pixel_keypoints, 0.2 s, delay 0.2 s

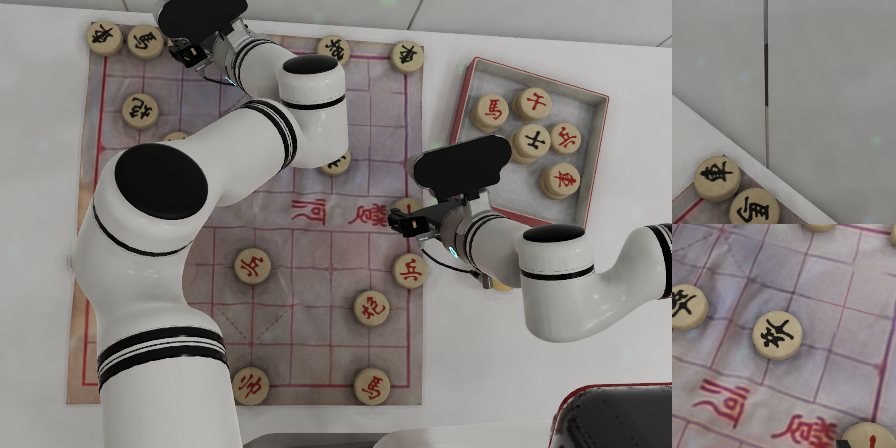R 108 -18 846, -21 -18 96, 95 -27 16, 57. L -173 -240 836, -47 -36 81, 78 -59 19, 51. Camera 870, 11 -17 -98

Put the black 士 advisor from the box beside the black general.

R661491484588482485646452486 L434269487428220490381254491
